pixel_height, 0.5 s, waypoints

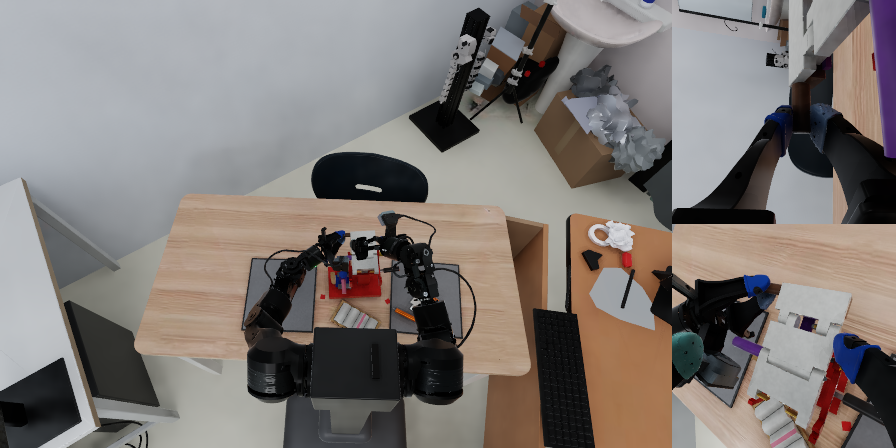R 74 1021 491, -56 66 51, 83 44 34, 94. L -1 1093 544, 71 18 68, 2 96 -27, 13. Camera 1246, -2 88 47, 100 2 0

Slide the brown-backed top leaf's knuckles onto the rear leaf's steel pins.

R368241225500500500501 L343236153500501500517
